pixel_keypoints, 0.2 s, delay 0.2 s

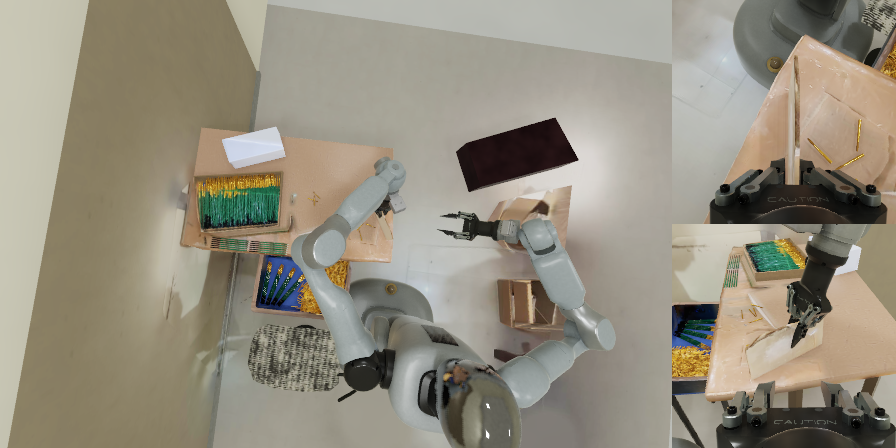R 372 -3 1149, -79 -13 60, 22 -97 9, 48. L 177 -30 1270, 3 40 92, -92 38 -13, 13. Camera 1321, 0 -9 -100

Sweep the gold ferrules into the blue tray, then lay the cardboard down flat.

R640506501603515501607483501 L547468512541491512546487511
